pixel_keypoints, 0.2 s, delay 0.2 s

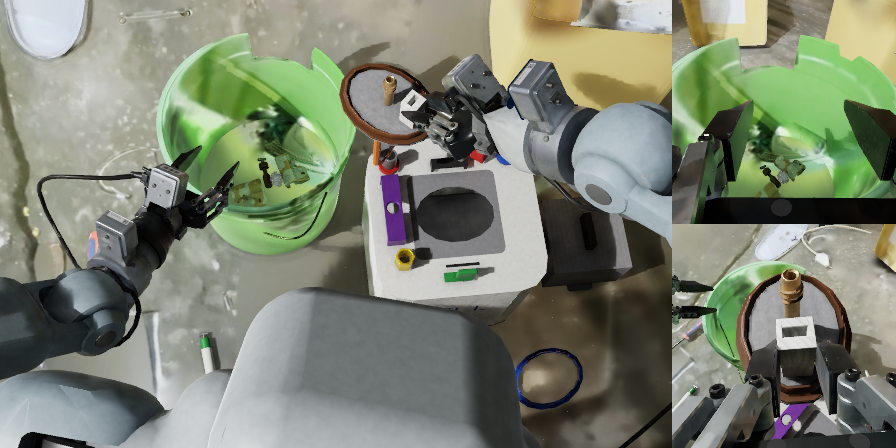R 92 -137 988, -59 -26 77, 65 -72 25, 22. L -167 -91 1174, 43 -66 61, 90 38 -23, 60. Camera 1450, 0 -32 -95

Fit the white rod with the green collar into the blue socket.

R651352500573335503583318497 L322533491384464504348448501
